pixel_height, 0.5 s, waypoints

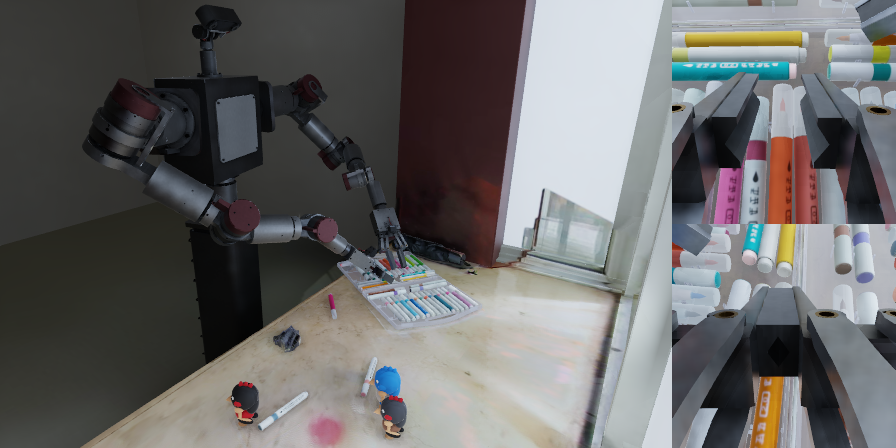R 166 653 1286, 69 64 34, 44 0 -90, 0. L 208 646 1373, 25 73 -64, -94 1 -35, 25. Camera 687, 0 34 94, 100 0 0

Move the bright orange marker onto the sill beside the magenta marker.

R388279032500500500500 L398267031500500500501
